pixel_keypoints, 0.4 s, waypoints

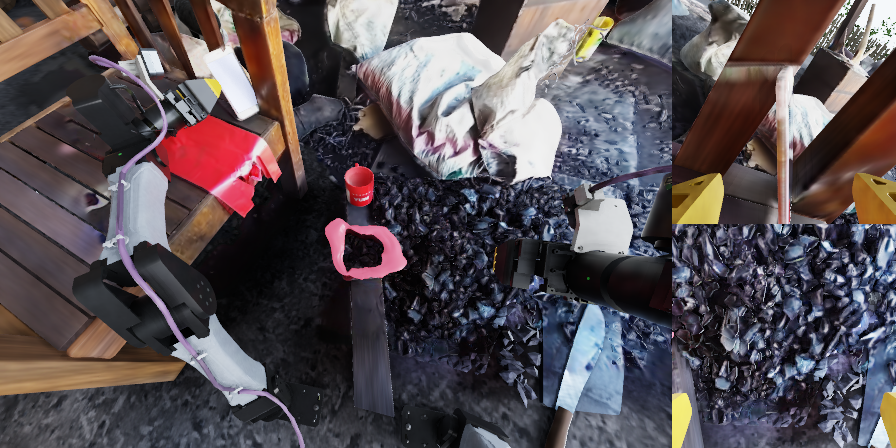R 305 60 377, 15 1 99, 98 13 -15, 93. L -258 -273 519, 61 -71 34, 65 21 -73, 64. Camera 700, -7 -47 -88

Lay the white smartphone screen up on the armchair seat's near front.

R783587500 L333341514386286531377294496
